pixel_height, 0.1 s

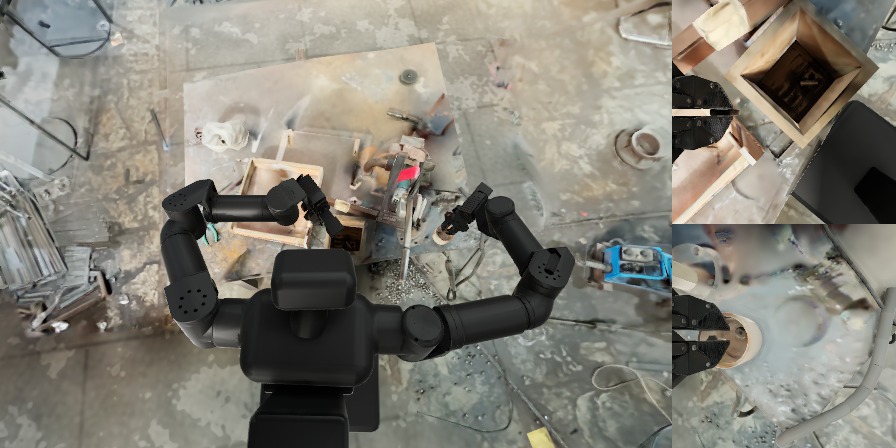R 442 1170 349, 0 100 0, 75 0 -67, 12. L -45 1084 357, 4 100 -1, -80 2 -59, 9. Camera 1254, 1 95 30, 100 -1 0

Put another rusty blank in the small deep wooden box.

R448231080500500500488 L324222175500500500491
